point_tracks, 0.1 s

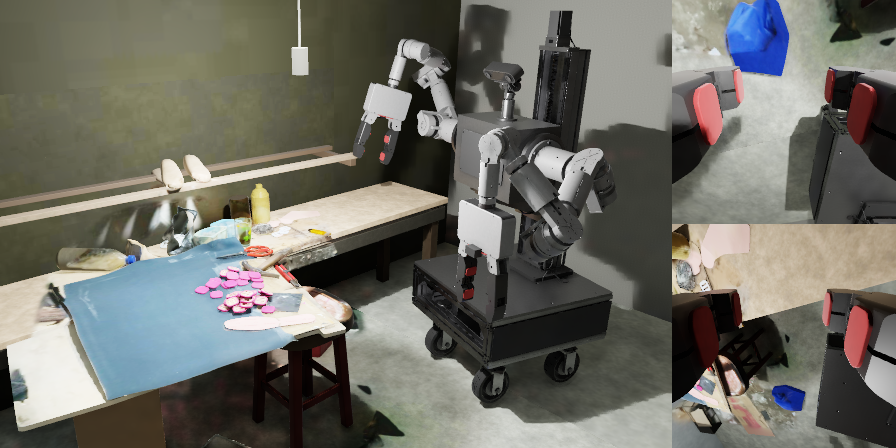R 144 -272 2408, -27 94 22, 88 15 44, 106. L 394 224 1624, 1 94 35, -38 -32 87, 106. Base. Camera 855, 0 -94 -34
0: (379.7, 128.4, 2.381)
1: (357.8, 153.9, 2.380)
2: (384.4, 160.2, 2.436)
10: (482.6, 265.9, 1.582)
11: (466.3, 295.9, 1.679)
12: (493.3, 316.2, 1.569)
base: (0.000, 0.000, 0.000)

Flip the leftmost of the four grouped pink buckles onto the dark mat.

10: (482.5, 265.8, 1.581)
11: (466.3, 295.8, 1.678)
12: (493.2, 316.1, 1.569)
base: (0.010, 0.001, 0.000)
